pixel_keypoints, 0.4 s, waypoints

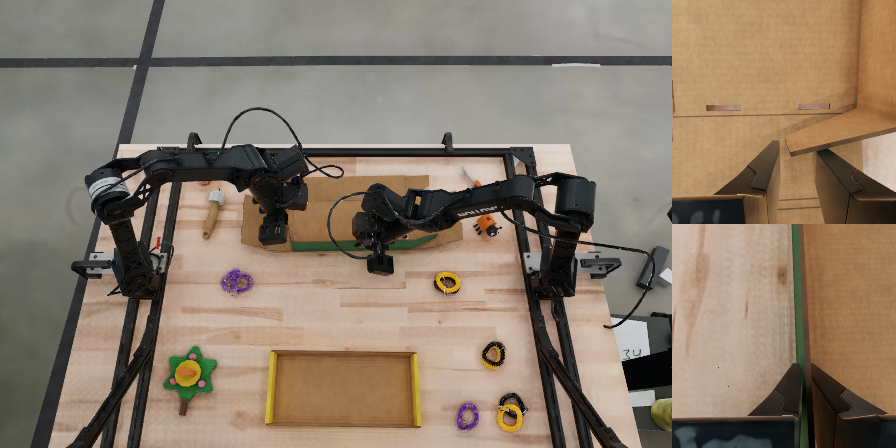R 56 47 1077, -57 34 75, -1 -92 40, 2. L -126 -6 1090, 20 48 85, 2 87 -49, 17. Camera 1047, -1 -41 -91

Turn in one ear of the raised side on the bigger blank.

R557505500523534501523525499 L434434512451494498451467511
